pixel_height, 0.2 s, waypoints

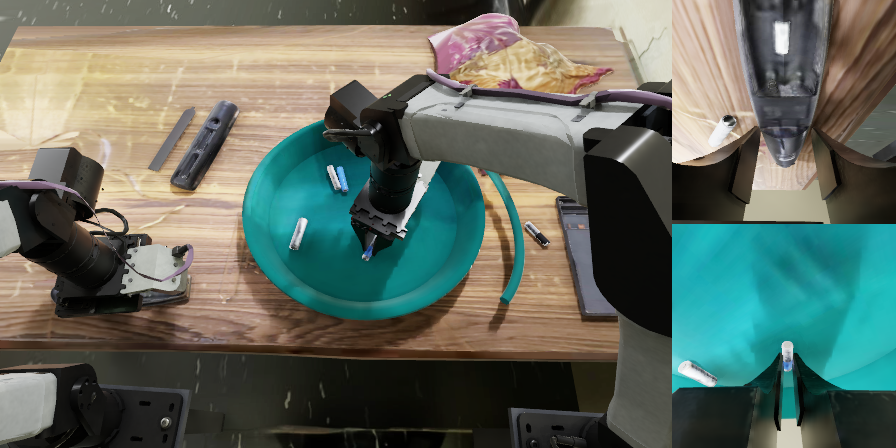R 41 576 245, 0 100 -1, 85 -1 -52, 9. L -351 584 180, 0 100 0, 5 0 -100, 55. Camera 599, -2 90 44, 100 2 0

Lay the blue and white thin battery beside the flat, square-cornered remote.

R375238042499500499491 L096286036500500500501
